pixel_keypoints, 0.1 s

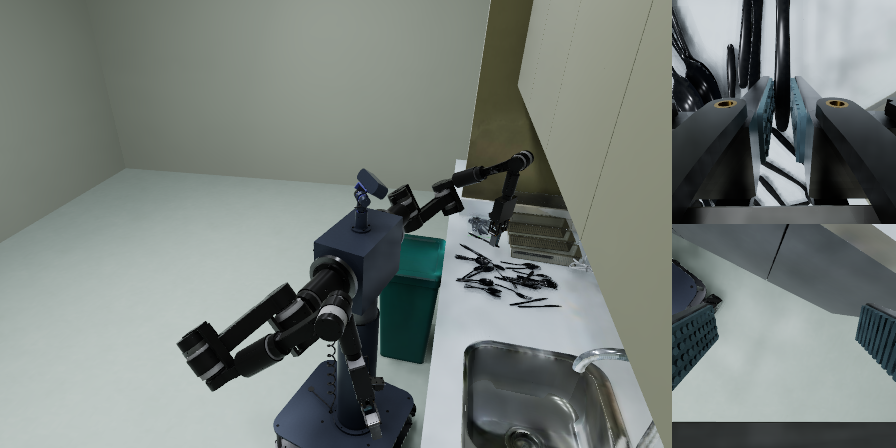R 90 486 1086, 24 91 35, 16 32 -93, 84. L 651 73 1832, -4 85 53, 79 -30 54, 11. Base. Head 47 35. Camera 1005, 0 -88 -47

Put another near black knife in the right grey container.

R526740500532774500542821500 L664488499658525497656527501 E499500
